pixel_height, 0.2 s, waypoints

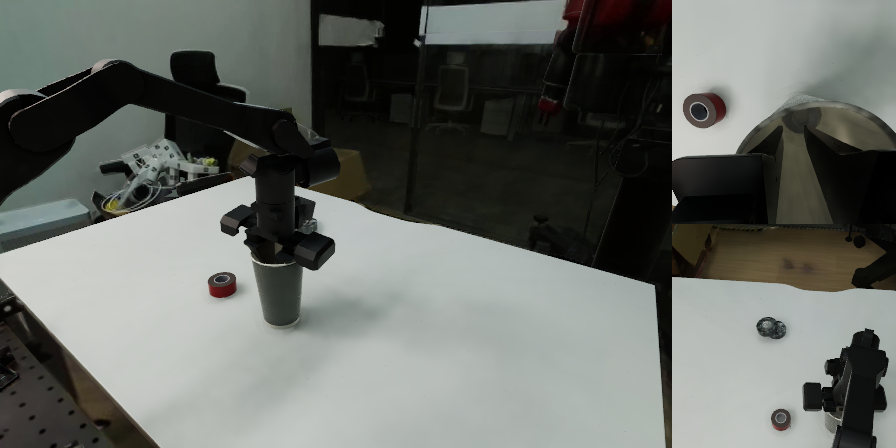R -97 338 534, -6 99 14, 87 12 -47, 19. Camera 432, 0 43 90, 100 -1 0

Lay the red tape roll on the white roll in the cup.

R276263108500500500501
